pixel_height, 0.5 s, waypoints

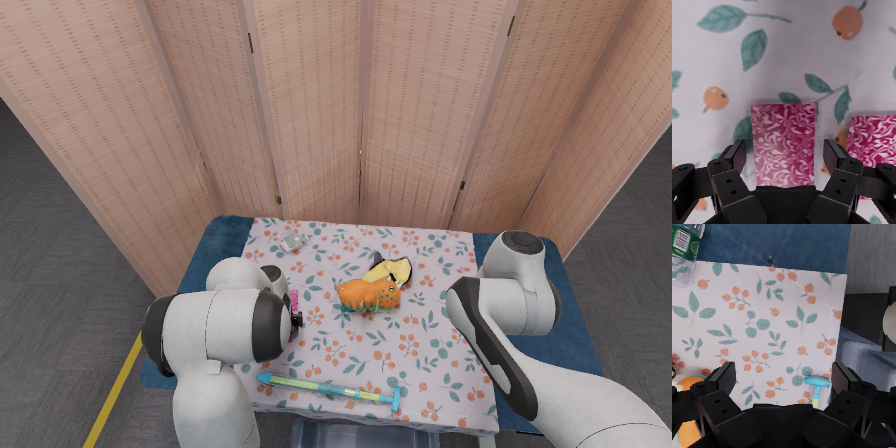R 316 833 390, 0 100 -2, -5 -2 -100, 85. L -200 1118 521, -1 100 0, -100 -1 -4, 69. Camera 1134, -2 75 66, 100 2 0

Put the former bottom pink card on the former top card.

L284329014500499499477
